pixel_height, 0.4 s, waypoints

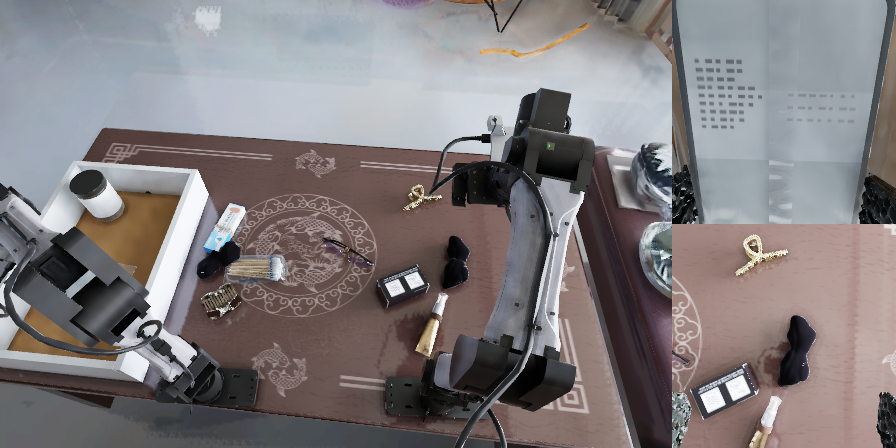R 255 545 427, 4 87 49, 100 0 -7, 94. L -529 717 344, -10 100 0, 20 2 98, 76. Camera 858, -1 83 55, 100 1 0

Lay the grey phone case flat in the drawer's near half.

R484193313 L079297078502490503489
